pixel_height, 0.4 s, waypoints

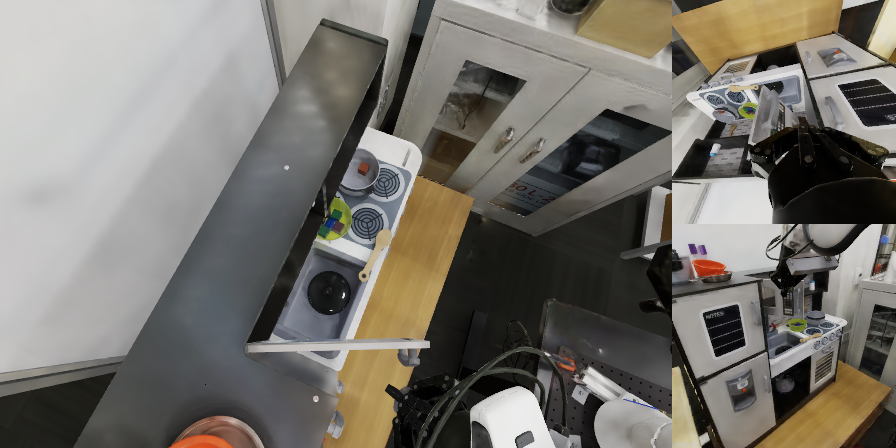R 86 517 -91, -40 87 29, -58 0 -81, 0. Camera 841, 0 95 30, 100 0 0

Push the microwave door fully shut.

R376354325500500500501
